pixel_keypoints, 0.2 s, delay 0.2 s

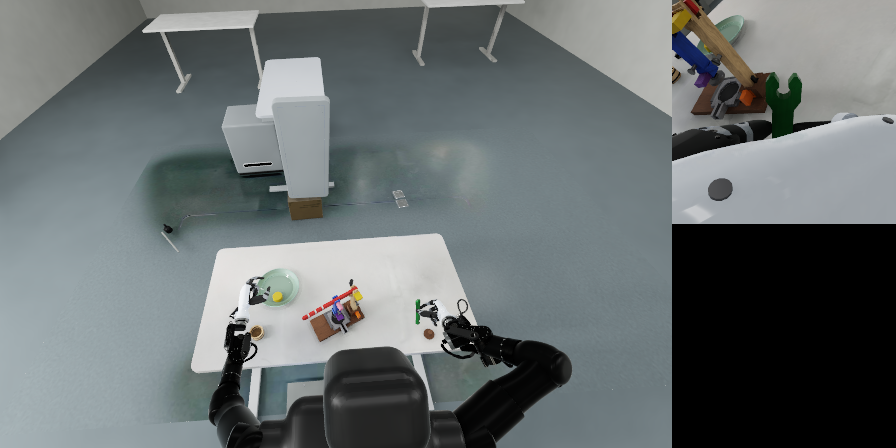R 318 329 1120, -74 -9 67, 67 -21 71, 12, tips -26 120 184, -32 160 204, -38 125 157, -59 130 148, -79 136 140. L -290 246 1192, 78 -46 43, -61 -73 31, 41, tips 9 111 197, 11 185 203, 23 127 151, 45 133 146, 66 138 140. Camera 1238, -2 -65 -76

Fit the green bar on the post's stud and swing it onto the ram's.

R605645481573628492576628484t500500500l500500500 L404614500425578501435600498i500500500
